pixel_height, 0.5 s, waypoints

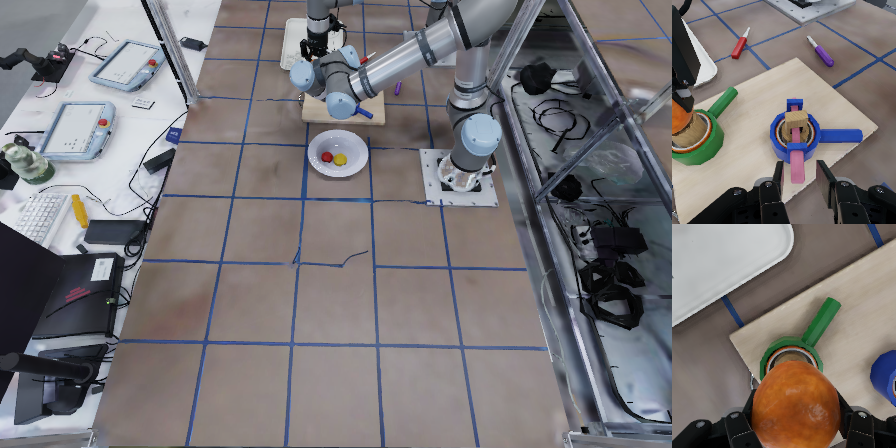R -41 878 1160, 0 100 0, 86 0 -51, 62. L 42 876 1001, 39 74 54, 81 0 -59, 30. Camera 1000, 3 88 48, 100 -3 0

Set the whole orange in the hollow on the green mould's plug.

R318072114500500500519 L340099123500500500501
